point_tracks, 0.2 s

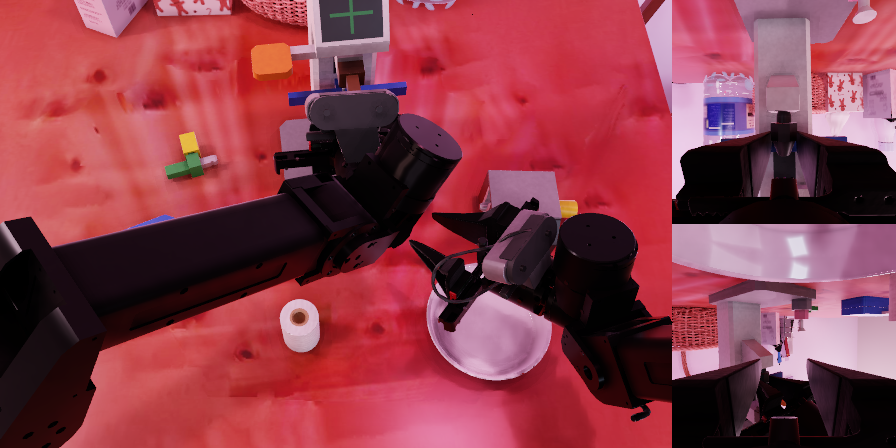R 102 11 697, -76 -38 53, -62 68 -40, 42. L 16 -118 700, -12 -64 76, -99 10 -8, 24. Camera 711, 0 -48 -88
0: (531.5, 281.3, 0.634)
1: (445.7, 214.6, 0.709)
2: (413.9, 253.4, 0.685)
10: (367.8, 180.2, 0.608)
11: (330.3, 117.6, 0.698)
12: (370.1, 114.2, 0.701)

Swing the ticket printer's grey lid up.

0: (532.0, 280.4, 0.631)
1: (445.4, 213.6, 0.706)
2: (413.6, 253.4, 0.682)
10: (367.0, 185.8, 0.616)
11: (341.3, 122.9, 0.707)
12: (359.3, 121.3, 0.709)
